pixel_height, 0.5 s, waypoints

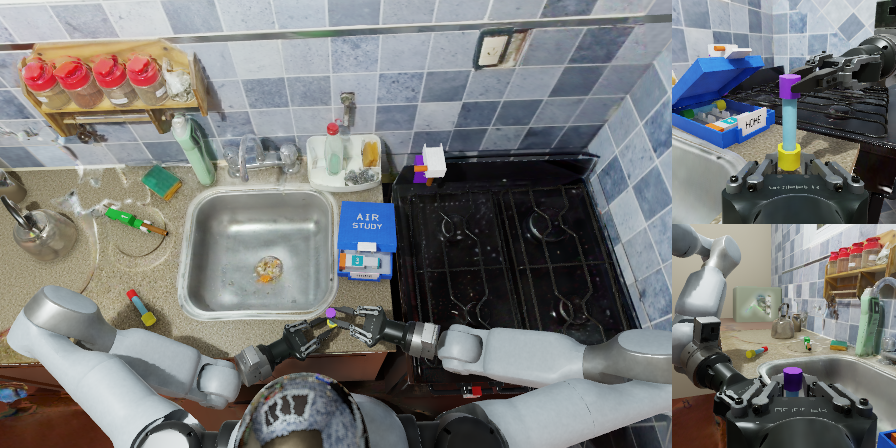R -31 1015 258, -94 10 31, 31 -1 95, 22. L -34 1100 257, 83 24 50, 52 0 -85, 27. Camera 1143, -2 90 43, 100 2 0

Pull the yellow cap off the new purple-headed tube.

R331313131501500501478 L332323037500500499473
